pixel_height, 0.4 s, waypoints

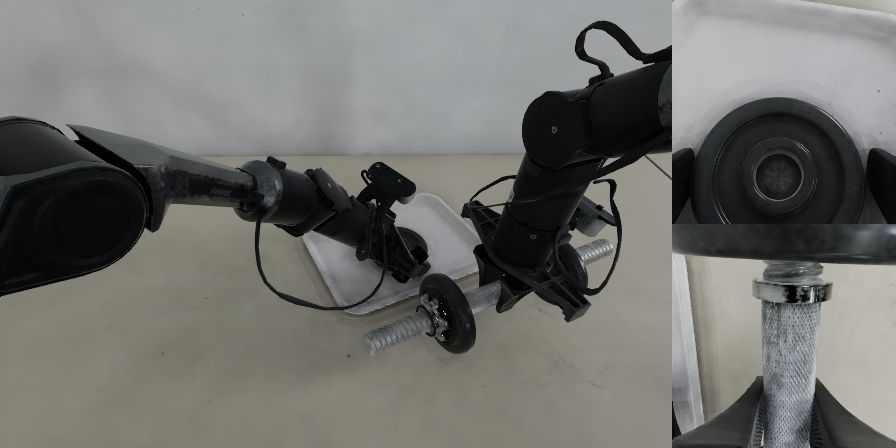R 190 373 295, -2 100 3, 40 4 -91, 24. L 91 429 430, 57 73 39, 56 0 -83, 100. Camera 446, -1 66 75, 100 2 0

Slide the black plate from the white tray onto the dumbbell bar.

R502291076501491496476 L398247017500500500453
